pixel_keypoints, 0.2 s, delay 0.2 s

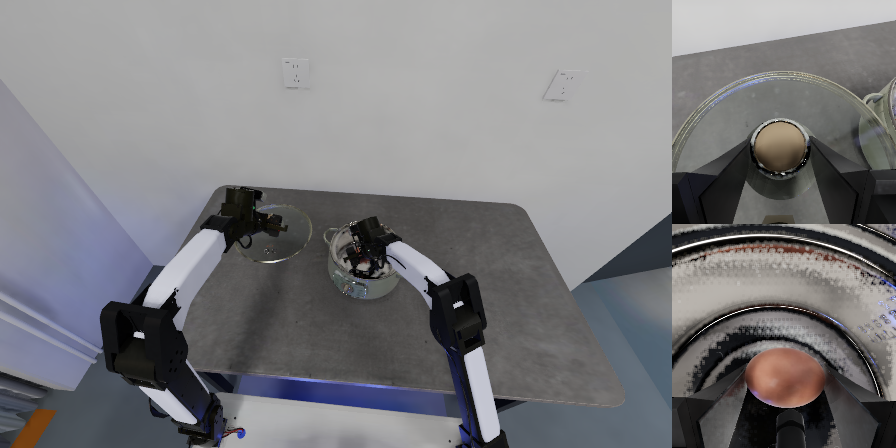R 91 99 950, -14 18 97, 93 -32 19, 58. L -193 -9 814, 21 -8 97, 95 23 -19, 45. Camera 828, 2 -68 -73

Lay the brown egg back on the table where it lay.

R540526439520538447539527446 L414500500438496505432495495
